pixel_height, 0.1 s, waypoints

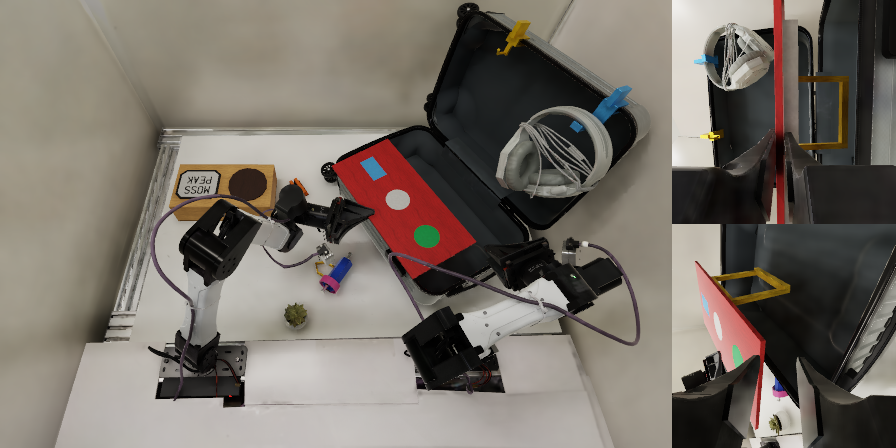R 365 734 369, -14 49 86, 42 81 -40, 33. L 92 759 487, 96 -6 -27, 7 100 4, 6. Camera 950, 1 86 52, 100 -2 0

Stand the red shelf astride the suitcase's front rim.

R493254216500501500501 L368214190500500500494
